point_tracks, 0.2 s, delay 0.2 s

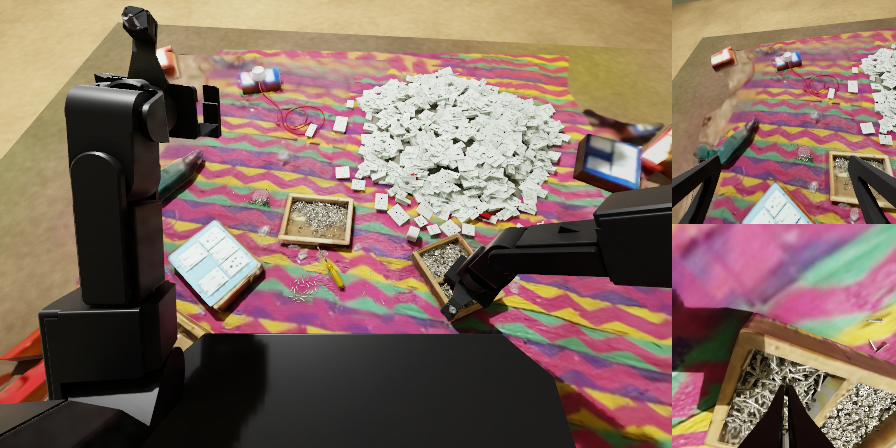R 286 161 699, -1 49 87, -70 -62 34, 3. L -238 -185 456, -9 -45 89, 99 6 13, 99. Base. Camera 751, -1 -49 -87
0: (480.5, 275.1, 0.594)
1: (462.3, 296.1, 0.695)
2: (454.1, 289.3, 0.703)
10: (141.5, 112.8, 0.350)
11: (220.7, 107.3, 0.464)
12: (138.1, 98.5, 0.449)
base: (0.000, 0.000, 0.000)

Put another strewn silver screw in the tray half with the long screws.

0: (482.7, 279.4, 0.603)
1: (465.1, 299.5, 0.703)
2: (457.9, 293.6, 0.710)
10: (141.7, 112.8, 0.350)
11: (220.8, 107.4, 0.464)
12: (138.3, 98.6, 0.449)
